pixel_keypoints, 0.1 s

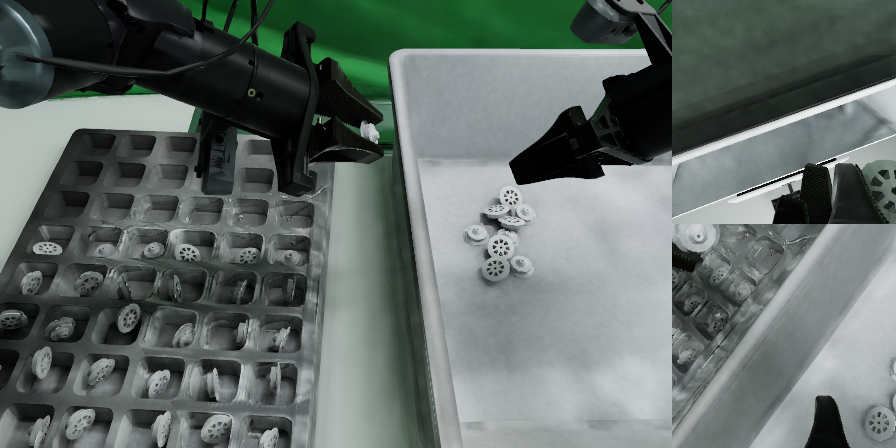R 175 -52 512, -62 30 72, 70 -20 69, 48. L 25 -76 514, 79 23 58, 0 -93 37, 27. Camera 509, 1 -66 -75

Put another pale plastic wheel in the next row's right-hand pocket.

R837323525690457530727418528 L389281530501355533501390546
